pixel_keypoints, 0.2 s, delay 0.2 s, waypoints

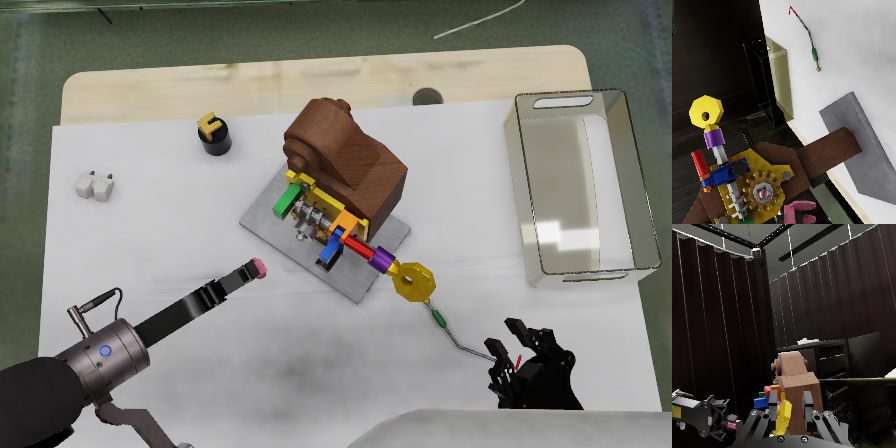R 167 113 698, -56 -79 -25, 71 -61 35, 23. L -100 55 797, 75 -46 48, -42 24 87, 10. Camera 964, 0 -32 -95

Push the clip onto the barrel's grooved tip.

R733810500657700499688652501 L327673497415574482418568492
